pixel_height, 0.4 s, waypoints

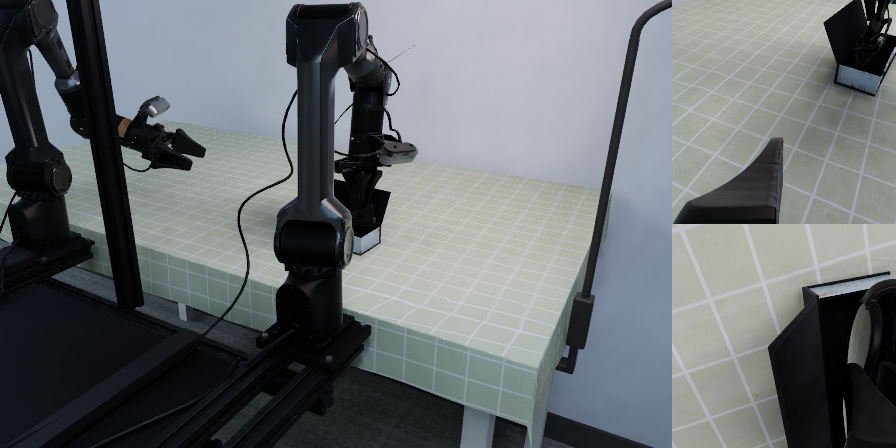R 44 382 1005, -8 99 -11, -69 -13 -71, 9. L -294 340 1155, 93 35 -8, -8 -1 -100, 85. Camera 462, 0 39 92, 100 0 0

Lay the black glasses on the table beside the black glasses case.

R358197092510499499493 L193157121500500500501
